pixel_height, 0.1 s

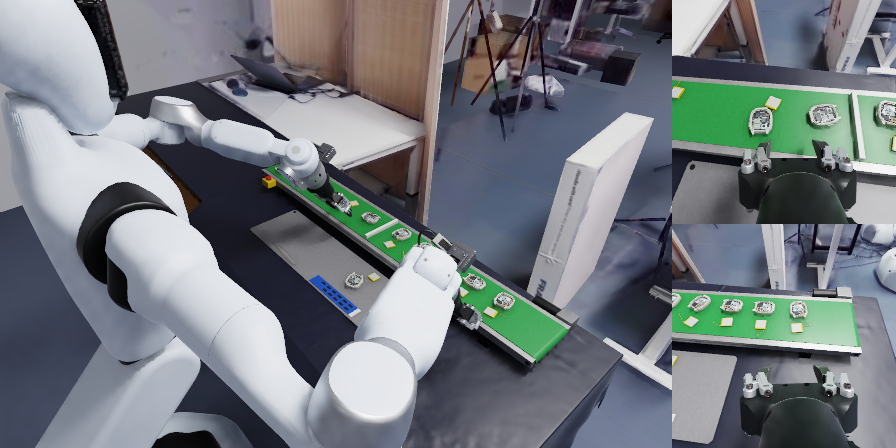R 273 728 685, 43 79 44, 71 0 -70, 65. L 23 764 1145, 39 82 42, 73 0 -68, 63. Camera 854, 0 58 82, 100 -1 0

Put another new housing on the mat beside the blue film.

R461317125500500500501 L336202092501494500501
